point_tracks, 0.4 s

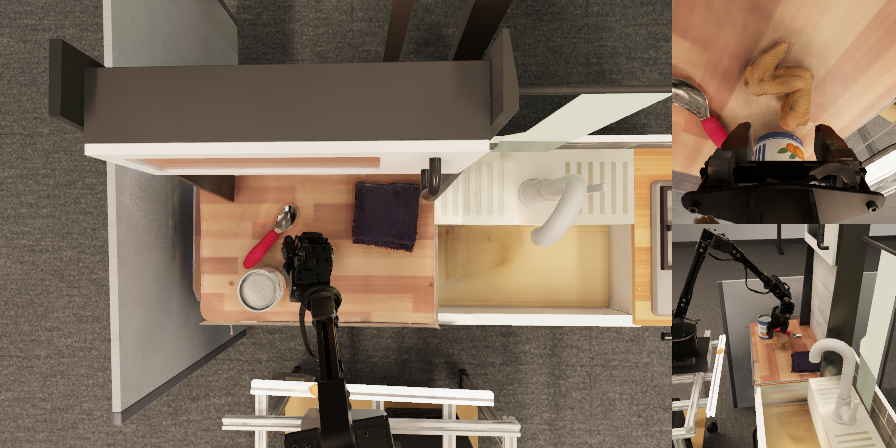R -56 71 869, -19 21 96, 53 85 -8, 50. Camera 911, -6 -2 -100
0: (311.4, 258.2, 0.753)
1: (288.6, 250.4, 0.871)
2: (311.8, 288.5, 0.866)

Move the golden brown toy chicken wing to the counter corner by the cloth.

0: (319.9, 262.1, 0.760)
1: (296.0, 251.4, 0.878)
2: (317.6, 290.3, 0.874)
